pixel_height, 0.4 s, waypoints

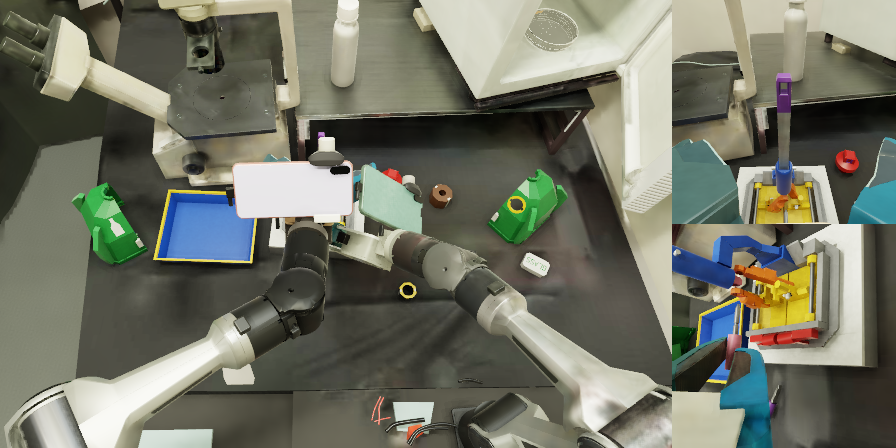R 9 723 359, -53 66 53, 76 65 -4, 9. L 5 606 428, 8 32 94, 100 -1 -8, 9. Camera 846, 4 89 46, 100 -5 0

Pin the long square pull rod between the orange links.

R320227123501500500493 L321161236498499501493
